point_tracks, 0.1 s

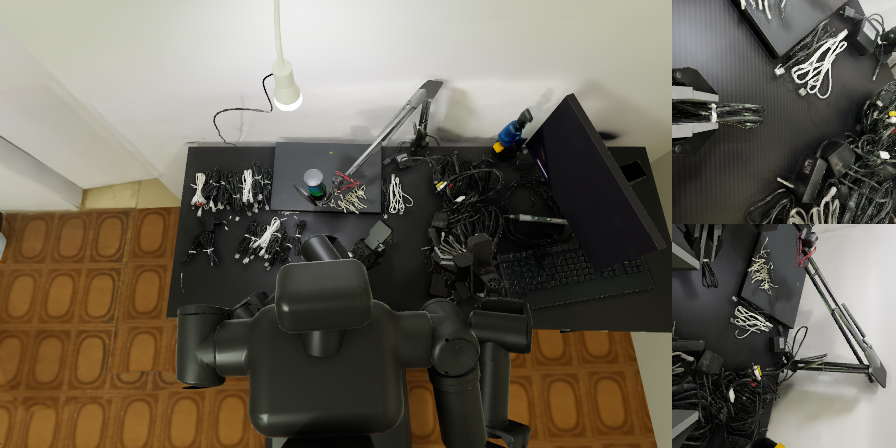R 307 45 1166, -23 -57 79, 95 -29 6, 107. L 126 73 1359, 42 -15 90, 71 66 -23, 19. Camera 1389, -1 -29 -96
0: (475.1, 270.9, 1.071)
1: (430.7, 248.2, 1.163)
2: (476.1, 233.9, 1.170)
10: (362.8, 256.2, 1.251)
11: (381.9, 252.3, 1.354)
12: (372.5, 243.6, 1.363)

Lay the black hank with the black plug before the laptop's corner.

10: (378.4, 255.0, 1.259)
11: (394.7, 250.5, 1.364)
12: (390.2, 245.8, 1.369)
